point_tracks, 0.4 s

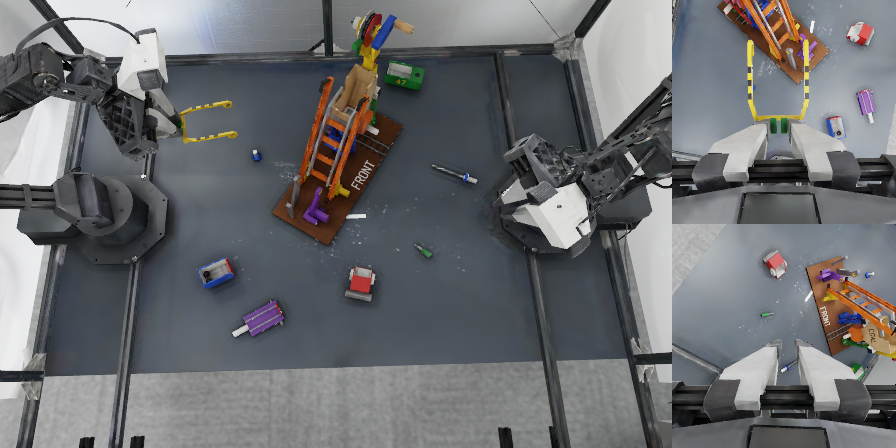R 247 -27 658, -50 27 82, -60 -79 -11, 15. L -263 -156 734, 50 18 85, 22 92 -32, 18. Camera 968, -1 -30 -95
0: (584.8, 176.4, 0.559)
1: (512.5, 215.1, 0.660)
2: (499.3, 196.1, 0.656)
10: (104.7, 97.0, 0.632)
11: (174.9, 137.9, 0.728)
12: (172.4, 118.1, 0.740)

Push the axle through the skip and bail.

0: (599.0, 174.5, 0.582)
1: (534.1, 226.1, 0.673)
2: (520.8, 207.0, 0.680)
10: (96.2, 106.4, 0.653)
11: (165.3, 134.1, 0.755)
12: (162.4, 124.2, 0.761)
